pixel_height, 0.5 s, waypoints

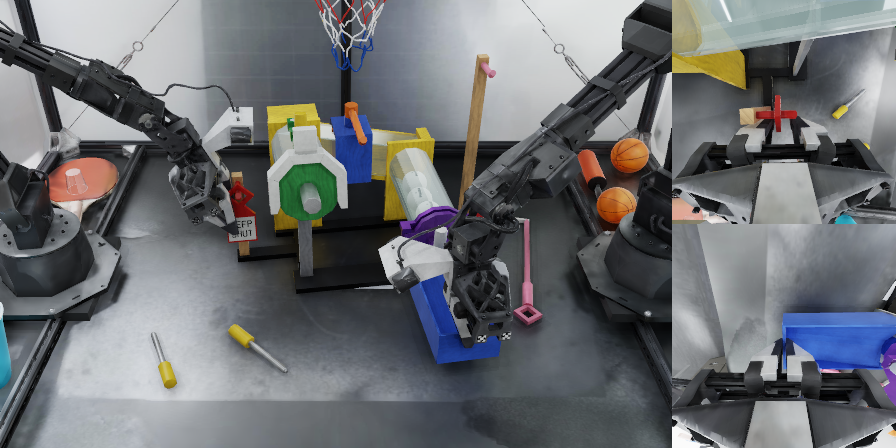R 169 660 651, -1 100 -1, -15 1 99, 4. L -160 629 870, 43 90 6, 13 1 -99, 26. Camera 729, 0 59 81, 100 0 0

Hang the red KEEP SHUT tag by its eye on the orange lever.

R464345050501501499496 L230224096500500501474
